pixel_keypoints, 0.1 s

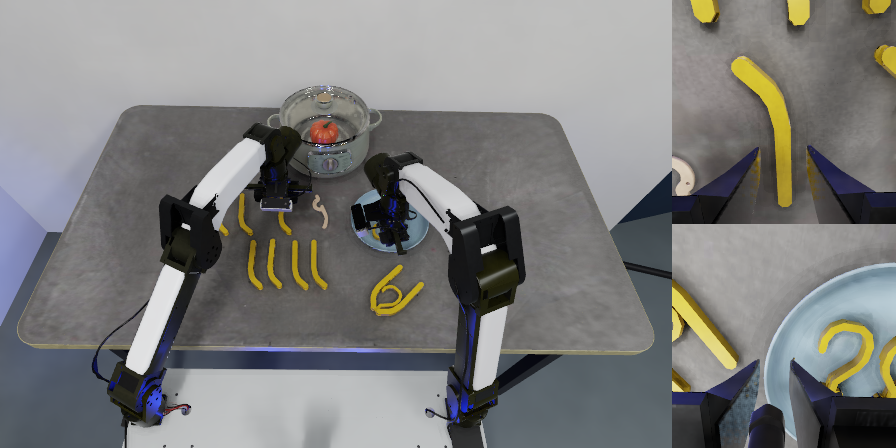R 120 36 929, 0 57 82, -16 -81 56, 18. L -141 -45 1012, -3 53 85, -100 -4 -1, 27. Camera 852, 2 -57 -82

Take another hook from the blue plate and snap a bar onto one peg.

R554455525555513523542494521 L439427497436472498452472498
